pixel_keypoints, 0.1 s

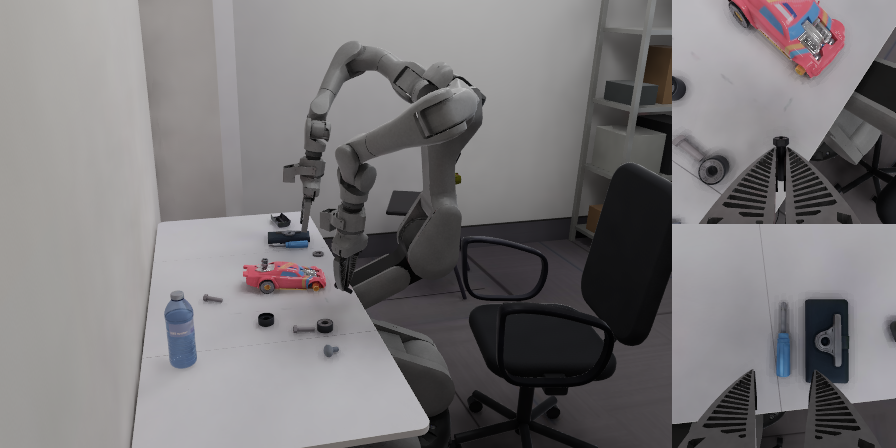R -112 1 2160, -14 93 33, -10 -34 93, 73. L 20 168 1720, -9 88 46, 66 -29 69, 9. Camera 829, 0 -94 -34

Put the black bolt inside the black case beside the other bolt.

R472452500469508498467493502 L511534500510588499506592503
